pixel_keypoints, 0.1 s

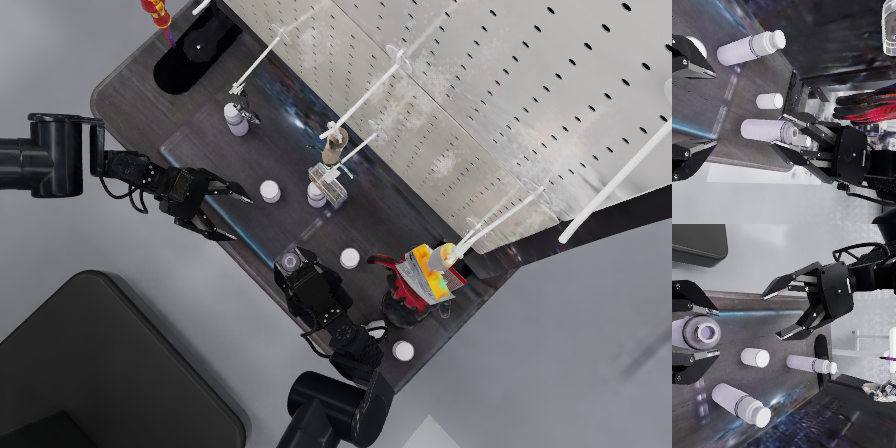R -70 64 1283, -48 -56 68, 79 -60 7, 32. L -161 -10 1310, 81 39 44, -39 92 -10, 58. Camera 1401, 1 -11 -99

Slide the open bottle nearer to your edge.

R502658504464588505475578504 L321442493384510494397437495
